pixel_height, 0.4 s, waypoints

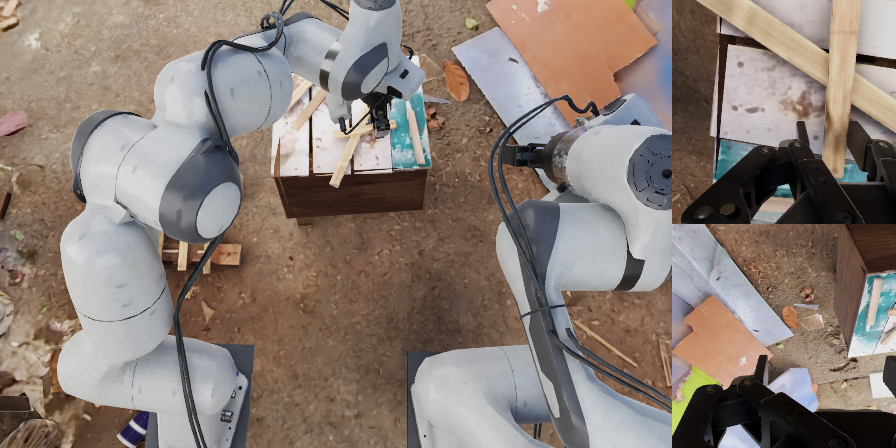R 313 763 369, 3 88 48, -100 0 5, 88. L 83 1027 562, 8 99 -12, -16 13 98, 36. Camera 1402, 0 95 32, 100 1 0

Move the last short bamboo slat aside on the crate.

R540154639500500500499 L379126365504499501501
